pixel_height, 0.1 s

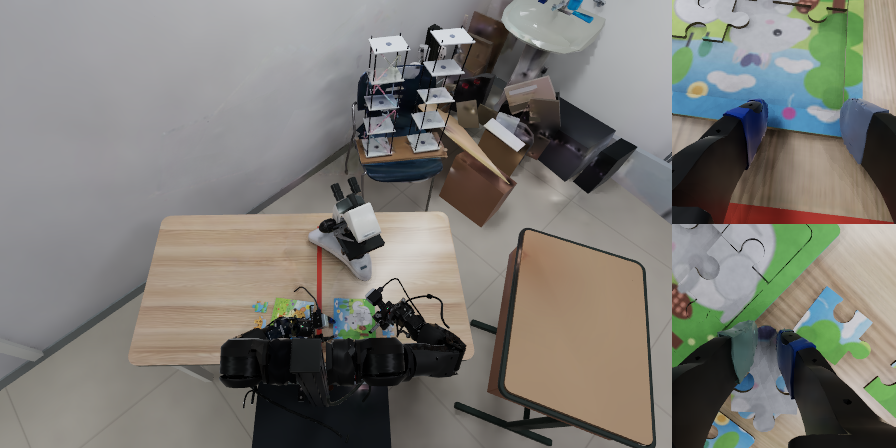R 159 1287 384, -23 94 25, 73 0 68, 12. L 3 1313 346, 87 47 11, 12 0 -99, 40. Camera 1329, 0 86 51, 100 -1 0

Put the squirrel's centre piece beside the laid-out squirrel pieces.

R386317041501518499493 L330333000499502511499
